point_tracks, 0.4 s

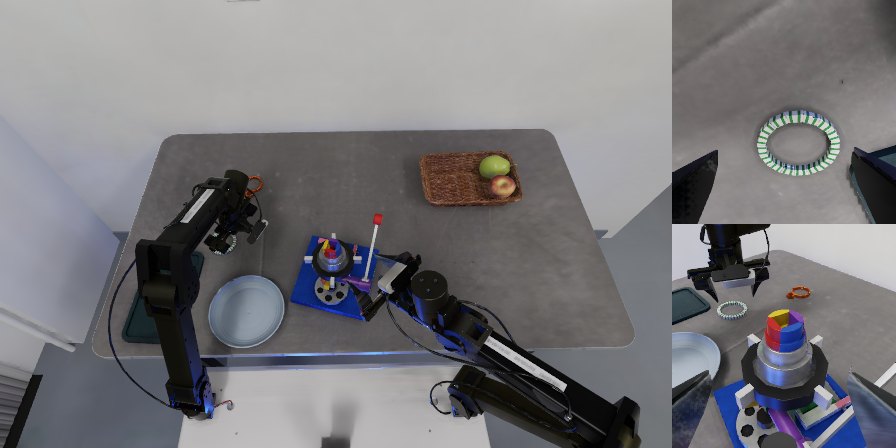R 62 101 813, -66 -37 65, 70 -61 37, 83. L -288 27 1062, -17 40 90, -46 78 -43, 82. Camera 986, -3 -53 -85
0: (409.6, 299.3, 0.735)
1: (348.5, 287.7, 0.794)
2: (381.0, 255.9, 0.833)
10: (229.1, 215.9, 0.954)
11: (221.7, 248.6, 1.040)
12: (242.9, 219.7, 1.084)

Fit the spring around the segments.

0: (409.6, 299.3, 0.735)
1: (348.4, 287.8, 0.794)
2: (381.2, 255.7, 0.833)
10: (226.3, 217.5, 0.961)
11: (217.1, 250.1, 1.044)
12: (239.3, 221.6, 1.091)
